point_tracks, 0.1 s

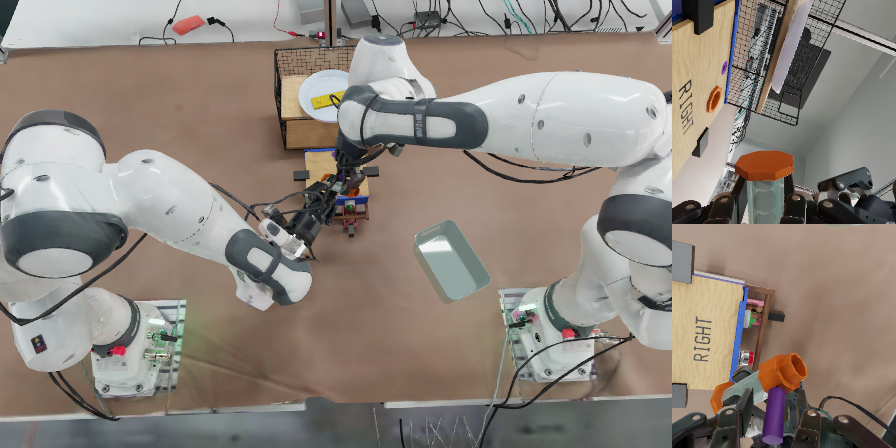R 14 -93 941, -18 66 73, 28 74 -61, 38. L -2 -99 984, 53 -79 32, -32 -53 -78, 27. Camera 1055, -1 -40 -91
0: (352.7, 143.3, 0.853)
1: (338.5, 176.3, 0.958)
2: (345.7, 193.1, 0.923)
10: (308.2, 222.0, 0.946)
11: (332.0, 177.6, 0.965)
12: (338.2, 189.3, 1.002)

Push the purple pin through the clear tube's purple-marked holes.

0: (352.1, 143.3, 0.853)
1: (338.1, 176.3, 0.958)
2: (345.2, 193.1, 0.923)
10: (306.1, 225.1, 0.953)
11: (332.0, 185.2, 0.986)
12: (334.5, 190.2, 1.001)
